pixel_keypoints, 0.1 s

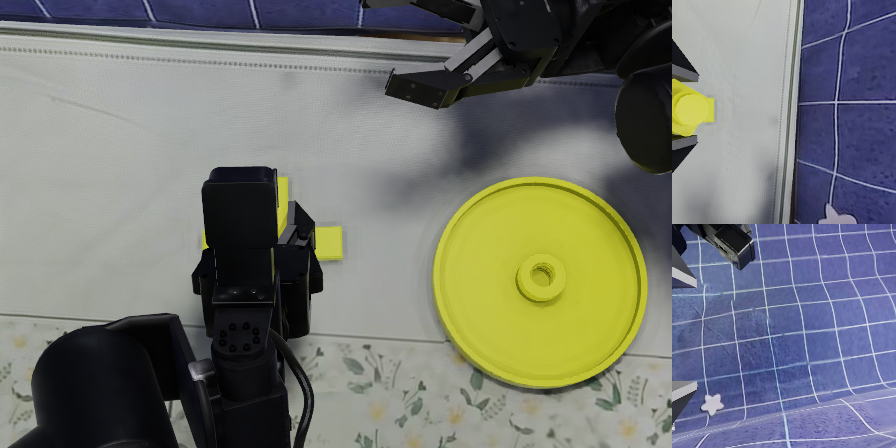R 35 -135 664, -96 14 -24, -22 -90 37, 69. L -59 -2 767, -1 -53 85, 100 -2 0, 40. Camera 840, 0 -25 -97

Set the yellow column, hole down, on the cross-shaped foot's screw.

R698200500564305499532147502 L422636508444505507419506507
